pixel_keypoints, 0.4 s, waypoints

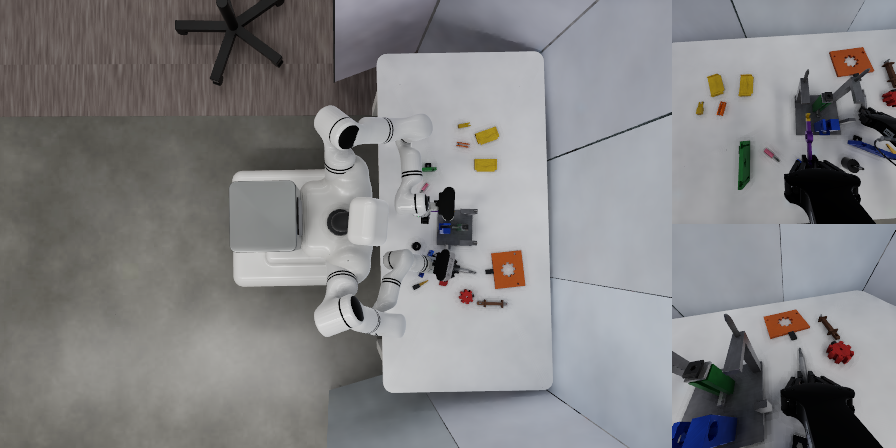R 412 155 1988, 70 14 70, -19 98 -1, 13. L 304 -43 1918, 27 4 96, -3 100 -3, 6. Camera 2007, 0 -3 -100

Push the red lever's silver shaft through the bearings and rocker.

R601567484621564486620572486 L586477500591484500591477500
